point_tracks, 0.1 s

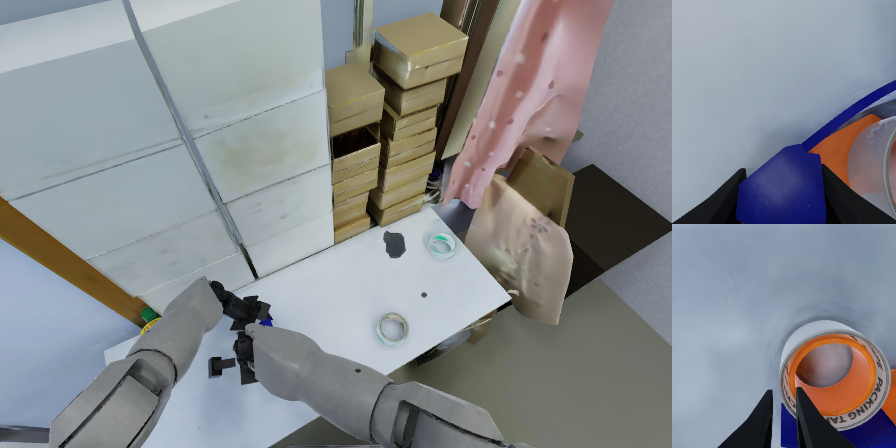R -218 384 880, -20 59 79, -22 -81 55, 14. L -206 302 987, 62 57 54, -24 79 -56, 43. Base. Camera 1031, 1 -57 -82
0: (253.7, 356.4, 0.786)
1: (254.2, 375.6, 0.871)
2: (253.1, 362.2, 0.889)
10: (235.2, 307.9, 0.922)
11: (262.8, 335.8, 0.970)
12: (270.4, 315.5, 1.005)
base: (0.000, 0.000, 0.000)

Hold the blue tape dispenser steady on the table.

0: (254.7, 357.5, 0.790)
1: (255.2, 376.8, 0.875)
2: (254.0, 363.1, 0.894)
10: (235.6, 307.0, 0.924)
11: (263.6, 333.6, 0.973)
12: (270.3, 315.9, 1.004)
